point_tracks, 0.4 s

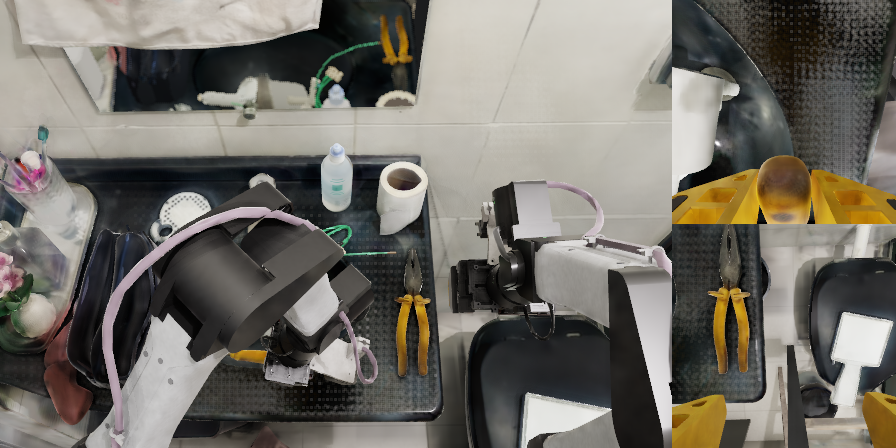R 211 93 868, 0 22 98, 100 -1 0, 71. L -76 201 964, -22 37 90, -16 90 -41, 24. Camera 1027, 0 -45 -89
0: (517.8, 281.6, 0.750)
1: (459.3, 293.6, 0.867)
2: (527.0, 292.8, 0.868)
10: (298.8, 341.8, 0.855)
11: (282.4, 373.4, 0.955)
12: (287.9, 344.2, 0.973)

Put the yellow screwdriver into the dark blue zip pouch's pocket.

0: (517.8, 281.5, 0.750)
1: (459.1, 293.5, 0.867)
2: (527.3, 292.7, 0.868)
10: (273.9, 285.0, 0.832)
11: (271.8, 313.8, 0.939)
12: (269.5, 300.6, 0.946)
